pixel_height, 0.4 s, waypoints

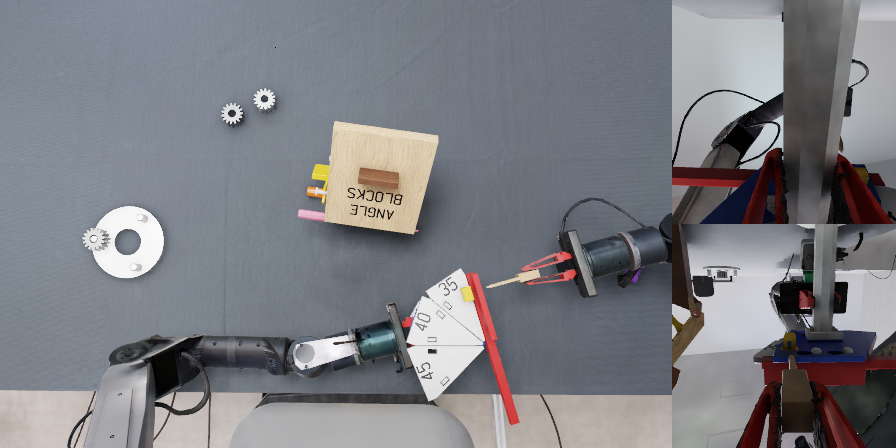R 308 849 15, -95 17 -26, 26 0 -97, 14. L 166 892 -67, 97 0 26, -26 0 97, 24. Camera 995, -1 99 11, 100 1 0

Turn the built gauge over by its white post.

R531275146501499499486 L442324103500500500476
